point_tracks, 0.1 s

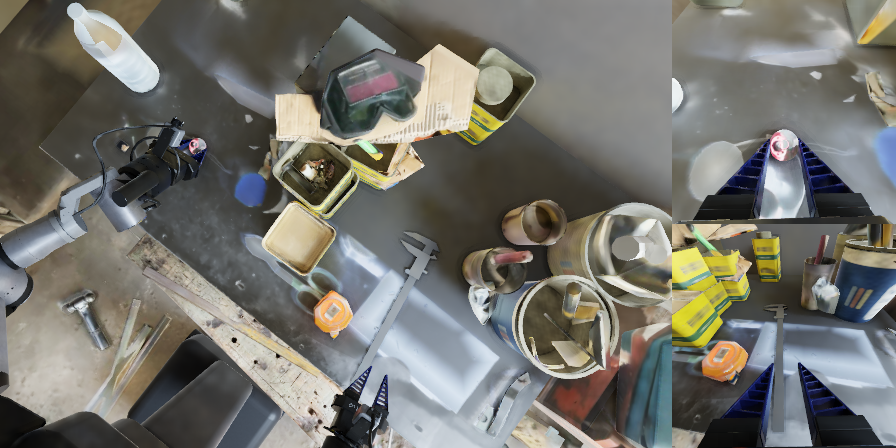R 91 328 1002, 43 -74 52, 87 49 -3, 36. L -344 -193 1137, 37 -53 76, 85 53 -4, 41. Camera 1133, 1 -8 -100
0: (354.9, 427.7, 0.940)
1: (366.2, 368.0, 1.003)
2: (388.8, 380.9, 1.001)
10: (165.3, 167.6, 1.046)
11: (207.2, 152.7, 1.136)
12: (186.7, 139.7, 1.138)

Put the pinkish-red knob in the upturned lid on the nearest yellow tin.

0: (354.9, 427.6, 0.940)
1: (366.0, 367.9, 1.003)
2: (388.9, 381.0, 1.001)
10: (164.1, 168.1, 1.036)
11: (199.5, 148.6, 1.127)
12: (192.7, 144.4, 1.128)
